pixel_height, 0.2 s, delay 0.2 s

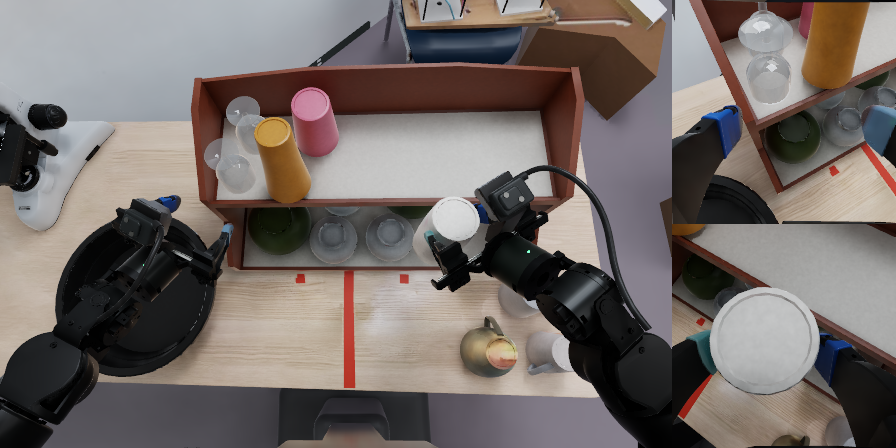R 130 537 153, -40 72 57, 85 6 52, 65. L -227 544 178, 38 50 78, 90 0 -44, 83. Camera 850, -5 96 28, 100 6 0

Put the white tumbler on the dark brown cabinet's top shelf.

R429166358510498503459 L201214306500500500501
